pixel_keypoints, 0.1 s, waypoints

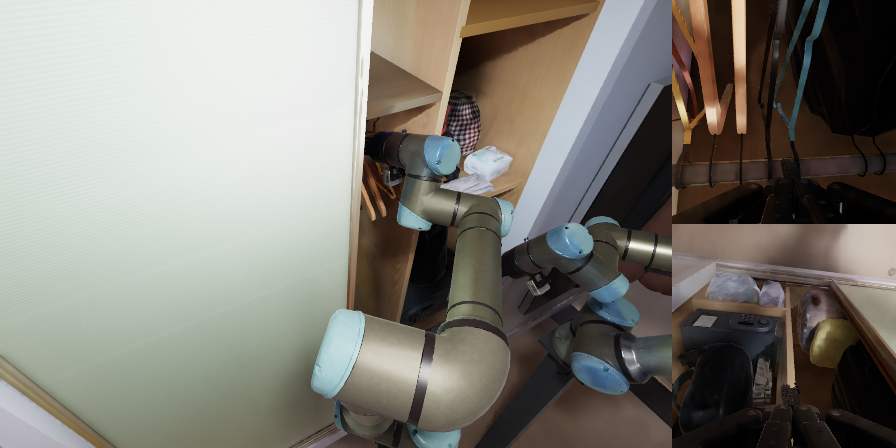R 422 148 1058, -26 37 89, -83 38 -40, 0. L 40 -213 979, -57 -25 78, -80 37 -47, 0. Camera 2063, 0 -73 -69

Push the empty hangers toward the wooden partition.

R676560500650575500645580500 L528387541492377522496375519
